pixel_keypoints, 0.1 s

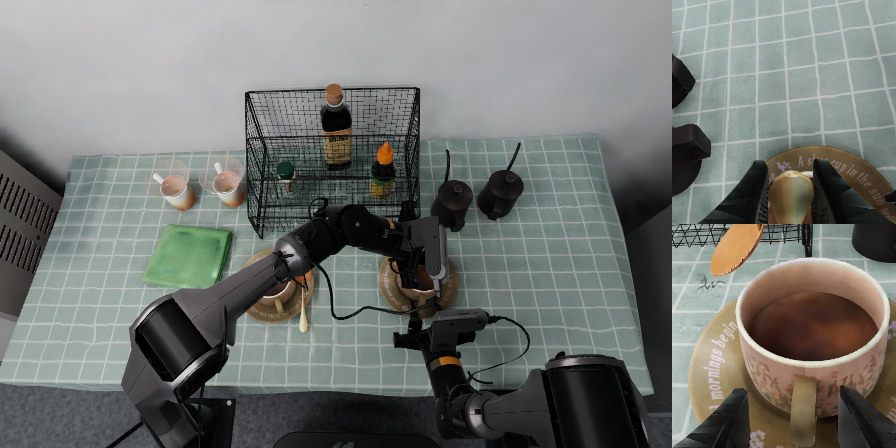R 170 161 796, -8 -57 82, 100 -6 5, 36. L 174 46 718, 75 20 63, -4 96 -26, 16. Camera 873, -5 -43 -90

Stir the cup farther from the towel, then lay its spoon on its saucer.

R622678480586602478612600482 L550526504590558518591541510
